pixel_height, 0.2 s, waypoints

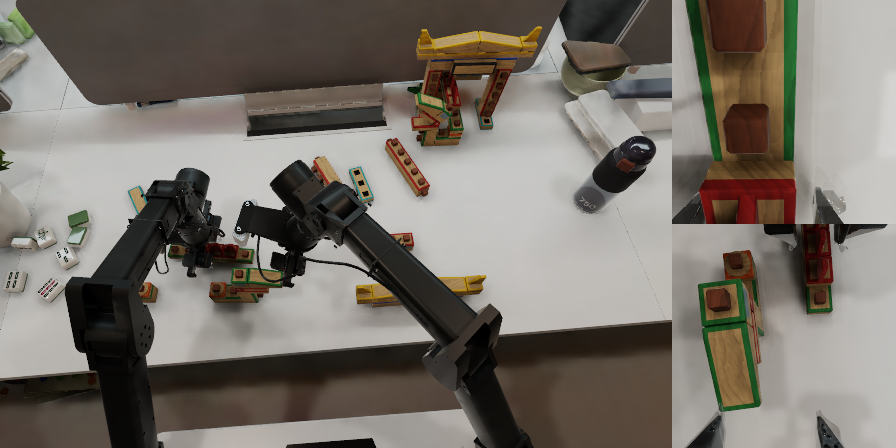R -116 725 319, -49 87 7, 14 0 99, 44. L -295 886 387, 1 100 1, 9 -1 100, 49. Camera 903, -2 89 46, 100 2 0

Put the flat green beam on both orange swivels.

R280250178500500500501 L210253019499499502501
